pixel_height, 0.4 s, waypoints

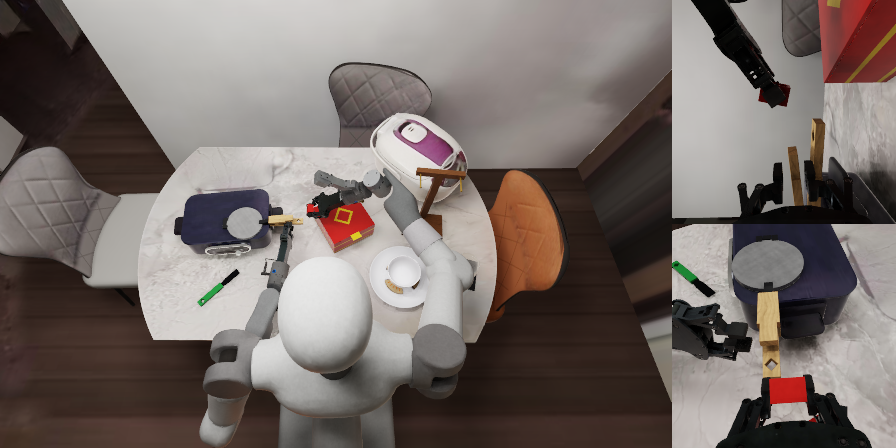R -91 1051 614, -83 55 -3, -3 0 100, 30. L -164 1072 556, 14 0 99, 5 100 -1, 21. Camera 1202, -1 88 47, 100 1 0

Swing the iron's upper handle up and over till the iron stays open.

R312210151500500500488 L291222131500500500499
